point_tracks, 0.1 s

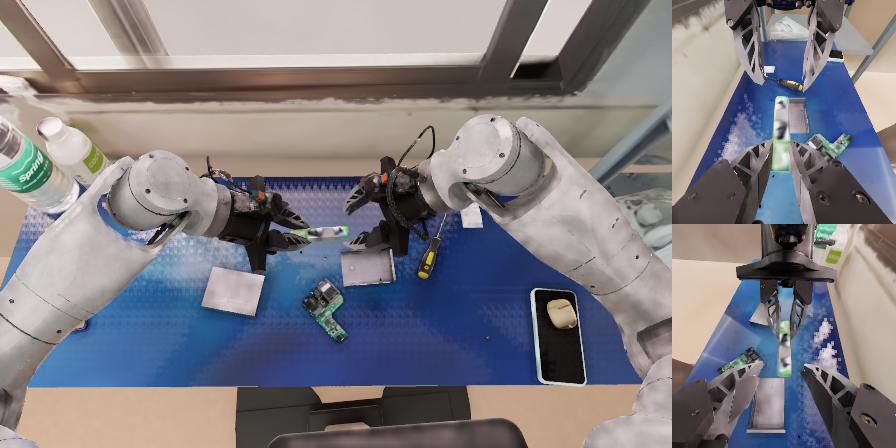R 26 3 695, -69 31 66, -7 -93 37, 51. L -53 18 725, 70 22 68, 7 92 -37, 15. Camera 794, 0 -37 -93
0: (414.4, 198.8, 0.616)
1: (354.6, 247.3, 0.682)
2: (350.8, 204.8, 0.708)
10: (241.0, 218.3, 0.644)
11: (304.1, 245.2, 0.718)
12: (303.2, 225.3, 0.731)

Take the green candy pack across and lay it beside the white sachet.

0: (413.9, 198.1, 0.616)
1: (354.5, 247.3, 0.682)
2: (350.5, 204.4, 0.708)
10: (241.1, 218.2, 0.644)
11: (303.9, 240.9, 0.721)
12: (303.4, 229.4, 0.729)
